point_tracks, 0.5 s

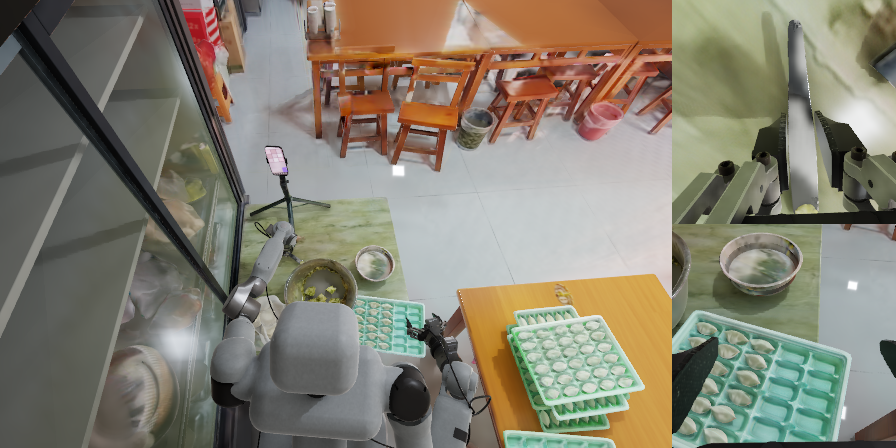R 313 345 1258, -16 -36 92, 98 -16 10, 100. L -230 148 1656, -1 40 92, 59 -74 33, 18. Camera 1495, 1 -54 -84
0: (432.7, 337.2, 1.147)
1: (403.9, 319.0, 1.251)
2: (434.5, 312.8, 1.264)
10: (286.5, 245.8, 1.546)
11: (291.9, 251.1, 1.663)
12: (287.1, 257.0, 1.650)

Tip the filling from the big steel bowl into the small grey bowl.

10: (287.1, 245.5, 1.546)
11: (293.5, 249.6, 1.665)
12: (286.6, 257.9, 1.648)
